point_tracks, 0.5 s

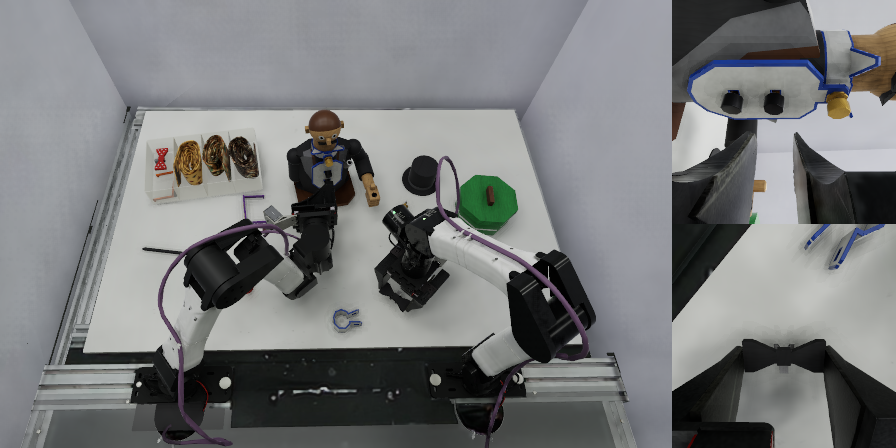R 137 155 969, -2 51 86, -74 -59 33, 69. L -21 -82 1011, -11 -88 46, 3 -46 -89, 27. Camera 962, 3 -50 -87
0: (406.1, 271.2, 0.866)
1: (413.4, 306.7, 0.954)
2: (382.0, 281.1, 0.984)
10: (332.6, 234.9, 0.956)
11: (327.0, 183.3, 0.990)
12: (326.9, 194.1, 1.031)

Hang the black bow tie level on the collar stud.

0: (409.1, 270.1, 0.850)
1: (408.2, 299.7, 0.946)
2: (391.1, 285.6, 0.962)
10: (332.6, 234.9, 0.956)
11: (327.0, 183.2, 0.989)
12: (326.9, 194.2, 1.032)
